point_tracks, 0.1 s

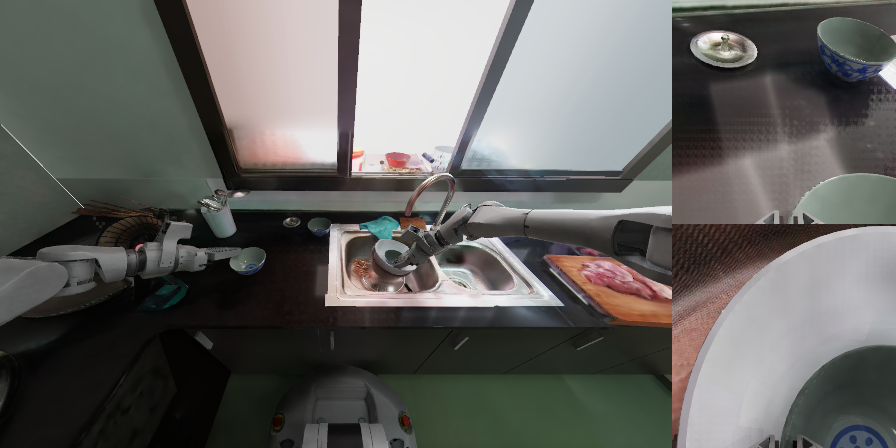R 250 177 807, -42 53 73, 52 -52 68, 6. L -345 94 650, 48 3 88, 87 13 -48, 4. Base. Camera 615, 0 -78 -62
0: (414.6, 253.5, 0.720)
1: (393.2, 267.2, 0.799)
2: (395.1, 263.1, 0.816)
10: (197.2, 255.0, 0.545)
11: (238.5, 251.9, 0.644)
12: (234.2, 250.5, 0.656)
base: (0.000, 0.000, 0.000)

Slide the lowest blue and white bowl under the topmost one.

0: (416.1, 248.2, 0.694)
1: (394.1, 262.6, 0.775)
2: (395.5, 259.4, 0.788)
10: (197.2, 255.1, 0.544)
11: (238.1, 251.8, 0.645)
12: (234.6, 250.7, 0.655)
